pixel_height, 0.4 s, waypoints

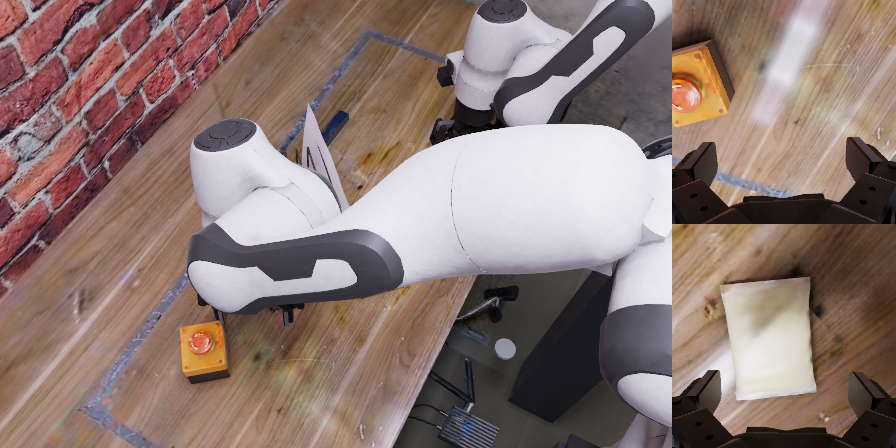R 249 916 759, 0 100 0, 95 0 30, 85. L -117 812 358, 1 98 -22, 100 -2 -4, 85. Camera 996, 0 84 54, 100 0 0

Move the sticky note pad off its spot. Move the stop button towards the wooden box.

R453159044499488499500 L222318148491485499500
